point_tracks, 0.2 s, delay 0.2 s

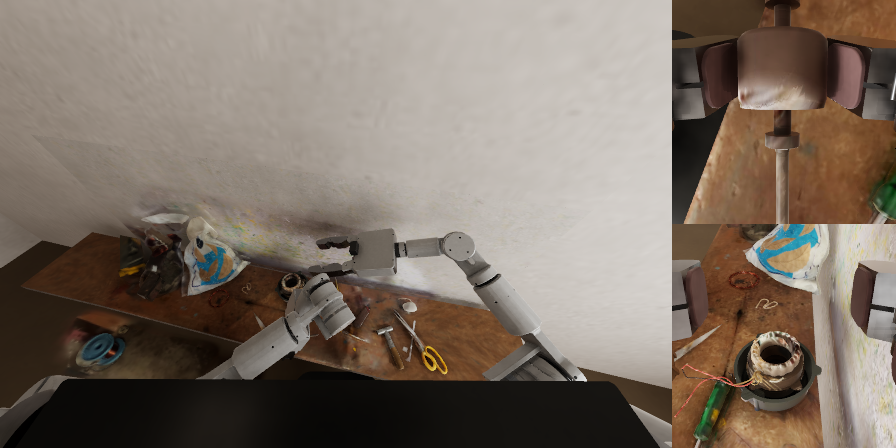R -70 120 789, -91 14 40, 19 -71 67, 101. L -197 449 835, -34 68 65, -14 -72 68, 43. Base. Camera 960, 0 -69 -73
0: (347.5, 254.7, 0.741)
1: (312.3, 271.7, 0.749)
2: (320.7, 244.3, 0.830)
10: (290.8, 329.9, 0.757)
11: (284.6, 332.6, 0.857)
12: (284.3, 350.6, 0.814)
base: (0.000, 0.000, 0.000)

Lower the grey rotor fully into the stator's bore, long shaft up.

0: (347.7, 255.7, 0.745)
1: (313.0, 273.0, 0.753)
2: (321.4, 245.8, 0.835)
10: (288.8, 324.4, 0.758)
11: (285.1, 327.5, 0.861)
12: (284.7, 344.8, 0.819)
